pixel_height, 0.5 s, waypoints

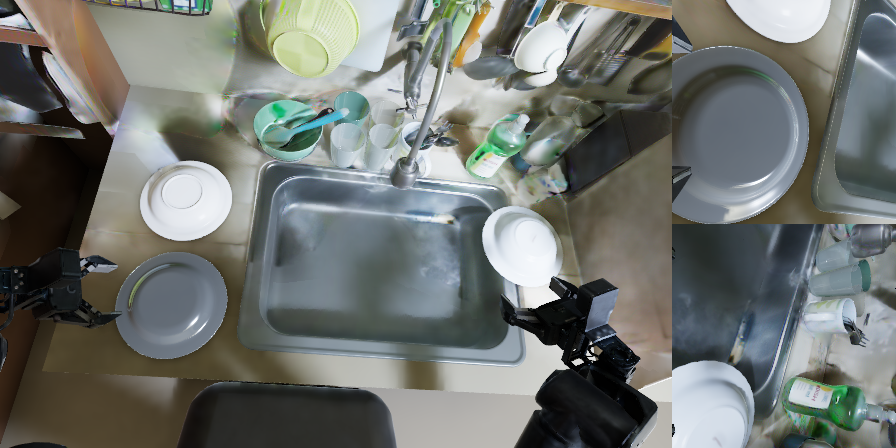R 453 719 180, -23 58 78, 95 -4 31, 107. L -317 763 158, 58 79 18, 26 3 -96, 81. Camera 847, 11 92 38, 99 -12 0

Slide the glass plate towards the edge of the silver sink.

L116303065497505503499
